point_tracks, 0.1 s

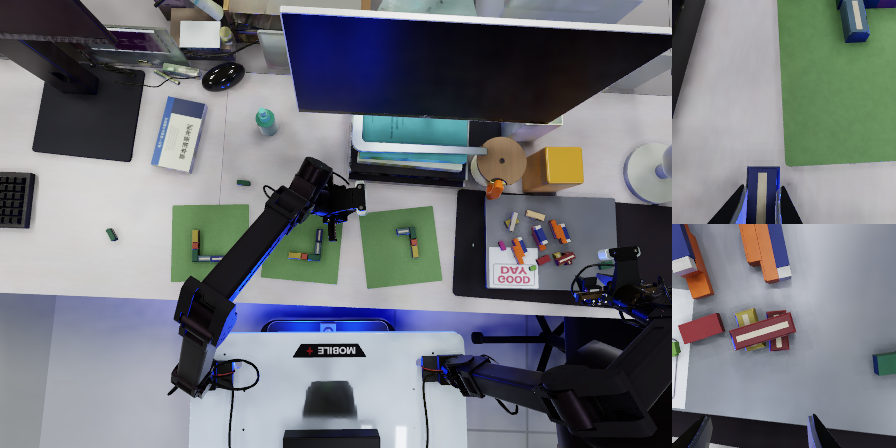R 584 125 862, -8 -26 96, 99 -10 5, 47. L 37 -41 924, 65 6 75, 5 99 -12, 14. Camera 958, 3 -9 -100
0: (633.8, 302.4, 0.747)
1: (575.8, 280.0, 0.860)
2: (604.0, 276.9, 0.864)
10: (317.2, 202.4, 0.833)
11: (351.2, 214.1, 0.922)
12: (350.5, 200.4, 0.926)

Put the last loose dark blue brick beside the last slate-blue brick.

0: (660.7, 305.3, 0.762)
1: (599.0, 280.6, 0.872)
2: (626.3, 274.4, 0.876)
10: (342.8, 221.3, 0.828)
11: (375.5, 226.1, 0.916)
12: (374.7, 218.0, 0.918)
